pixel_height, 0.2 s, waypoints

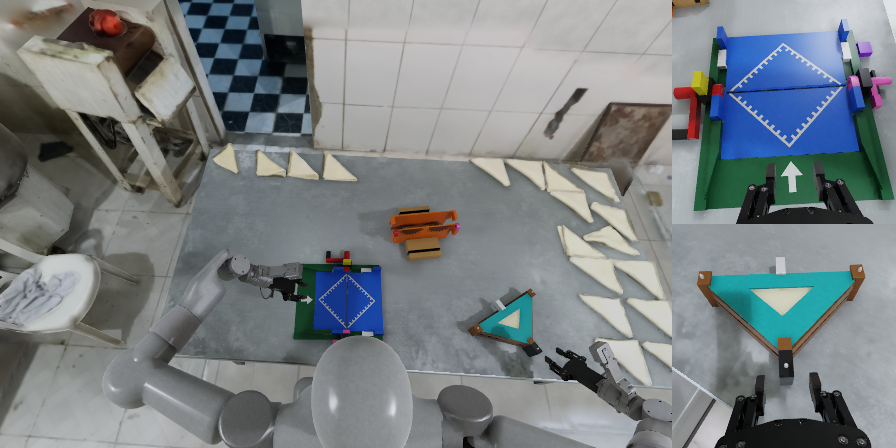R 654 1111 165, -38 65 65, 86 0 50, 41. L -111 1115 372, 70 71 -2, -2 0 -100, 36. Camera 1227, 0 87 49, 100 0 0

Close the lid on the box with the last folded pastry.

done
